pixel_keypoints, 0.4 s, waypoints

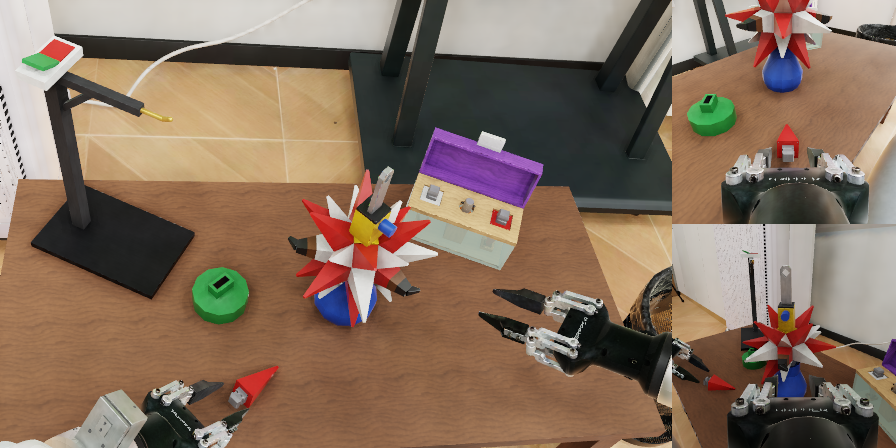R 183 93 825, -83 -28 49, 55 -61 57, 36. L -126 210 859, 46 -9 88, 72 61 -32, 44. Camera 1130, 16 -60 -79

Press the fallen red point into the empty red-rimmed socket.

R762676500648643502667598498 L354793548435773542397718543
